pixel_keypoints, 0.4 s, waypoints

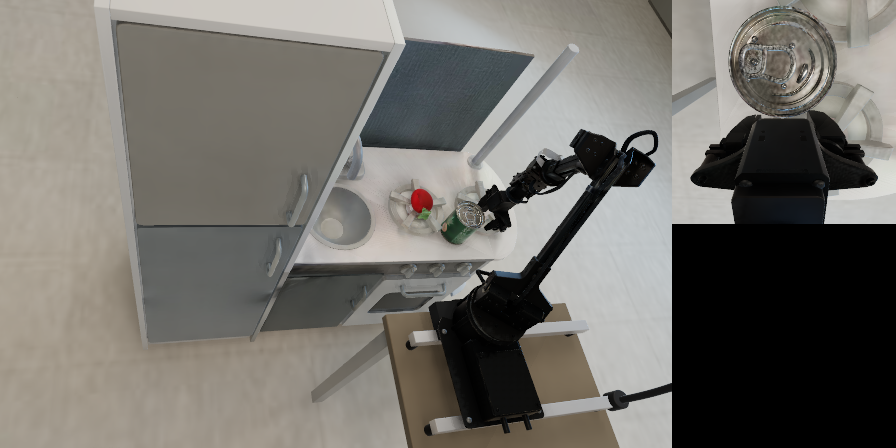R 337 -17 1120, -34 46 82, -19 -89 42, 41. Camera 898, 28 -48 -83

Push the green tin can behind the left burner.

R680437517653497516639468508
